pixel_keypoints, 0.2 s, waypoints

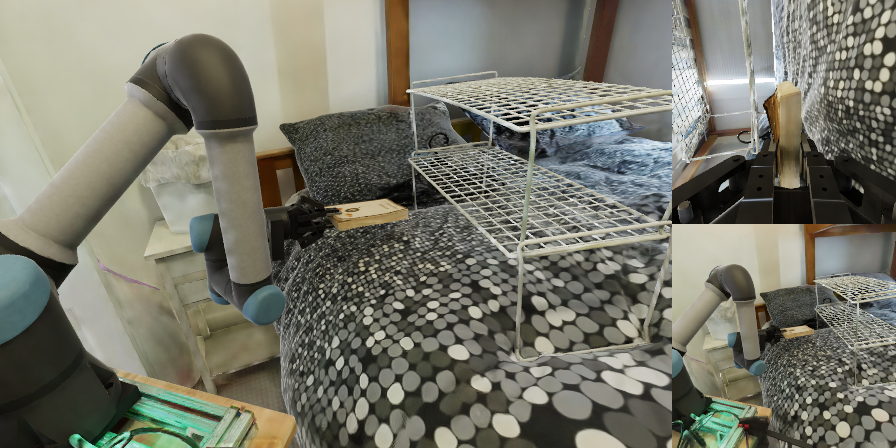R -8 -15 797, 94 -12 33, -3 91 42, 16. Camera 424, -12 -90 -42

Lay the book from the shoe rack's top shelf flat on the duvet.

R442520511494503514493514505
